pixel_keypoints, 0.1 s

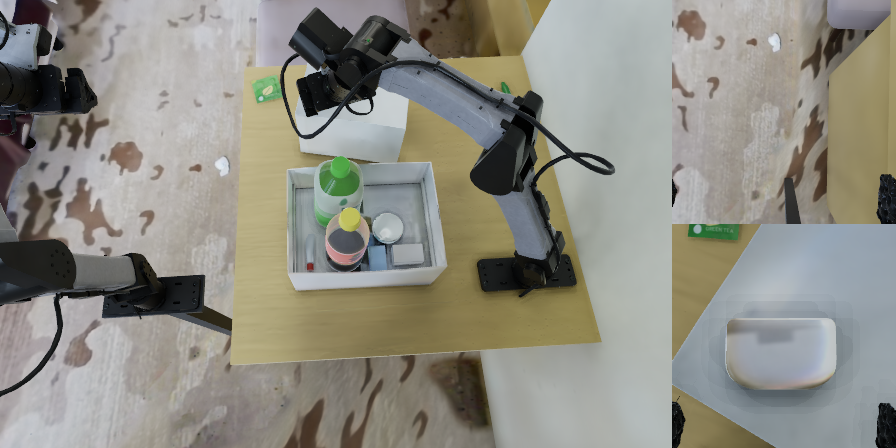R -11 -257 787, -18 -13 98, 94 -33 13, 90. L -455 -206 659, -2 -13 99, 100 -7 1, 94. Camera 841, -1 -35 -94

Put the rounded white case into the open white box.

R505285501466315500520291500 L172294500
